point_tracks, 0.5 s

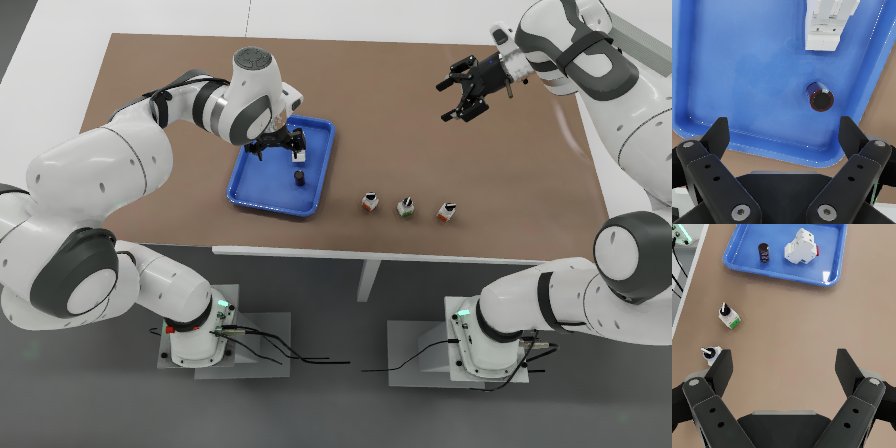R 249 -287 942, -71 30 64, -3 -92 40, 88. L -152 -176 1036, 0 37 93, 100 -5 2, 87. Camera 1022, 0 -39 -92
0: (487.6, 77.2, 0.865)
1: (443.0, 122.6, 0.920)
2: (436.9, 86.7, 0.963)
10: (271.5, 130.1, 0.924)
11: (298.9, 156.2, 1.037)
12: (258.0, 158.2, 1.034)

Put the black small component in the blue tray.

10: (261.9, 125.7, 0.900)
11: (291.4, 153.9, 1.011)
12: (249.5, 155.3, 1.010)
